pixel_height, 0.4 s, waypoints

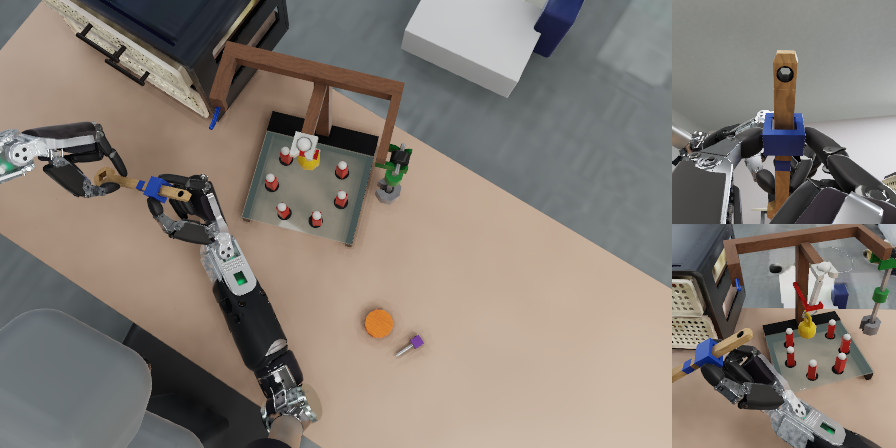R -252 878 255, -62 -75 24, 36 0 93, 28, tips 23 21 161, 9 60 150, -2 34 79, -16 33 80, -26 24 71. L -319 913 279, 55 80 -24, 38 1 92, 13, tips -23 31 158, -10 53 146, 2 34 81, 17 32 80, 27 23 72. Camera 1097, 1 97 23, 100 -1 0

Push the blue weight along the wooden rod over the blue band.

R143186206500499499472t500500500 L122182185500501499487t500500500i500500500
